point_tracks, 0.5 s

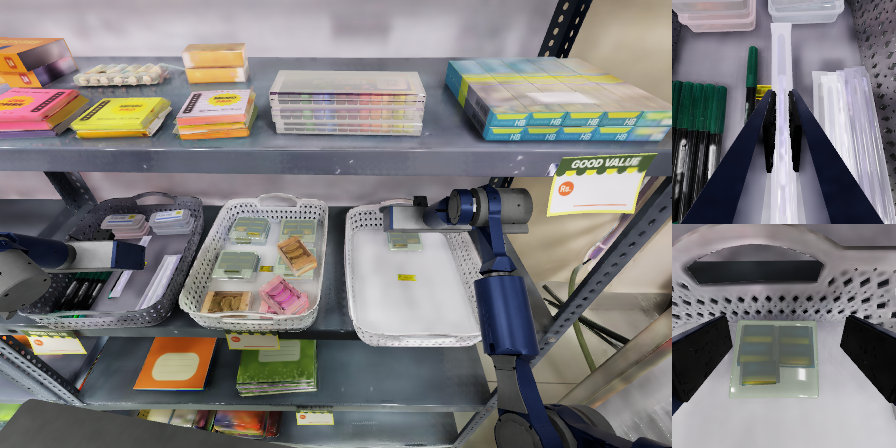R 175 4 750, 1 9 100, 100 1 -1, 85. L -426 80 662, -4 18 98, 100 -3 4, 8. Base. Head 10 42. Camera 551, 0 -75 -67
0: (424.6, 220.7, 0.631)
1: (388.3, 225.8, 0.750)
2: (433.3, 226.1, 0.750)
10: (88.5, 258.1, 0.544)
11: (137.5, 262.3, 0.663)
12: (123.5, 262.7, 0.662)
base: (0.000, 0.000, 0.000)
head: (0.174, 0.731)

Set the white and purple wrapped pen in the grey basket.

0: (423.8, 220.6, 0.631)
1: (387.5, 225.5, 0.751)
2: (432.7, 225.7, 0.750)
10: (89.3, 258.4, 0.545)
11: (136.1, 262.3, 0.663)
12: (126.2, 262.6, 0.663)
